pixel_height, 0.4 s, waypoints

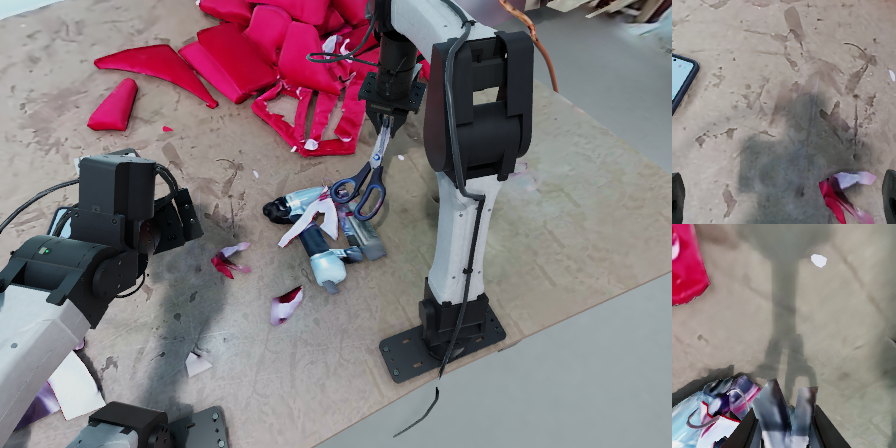R 90 578 548, -2 100 -5, 95 0 -32, 23. L -270 518 321, -26 69 68, 93 0 36, 98. Camera 709, 0 86 52, 100 0 0

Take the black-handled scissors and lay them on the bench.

R426140068491501502477 L147218191500500500501
